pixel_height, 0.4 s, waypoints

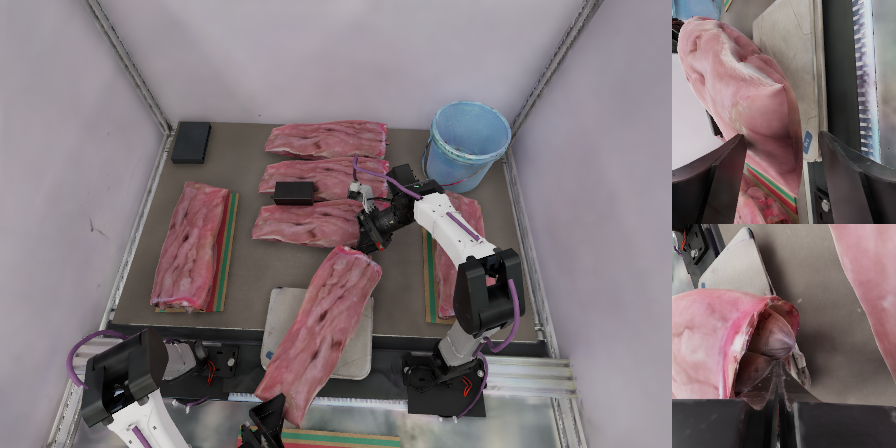R 51 824 358, -78 61 -14, 37 63 69, 0. L -113 832 11, 72 41 56, -11 87 -49, 60. Camera 968, 0 88 47, 100 0 0

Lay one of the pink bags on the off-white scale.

R369265170491510503501 L283397169510498507493
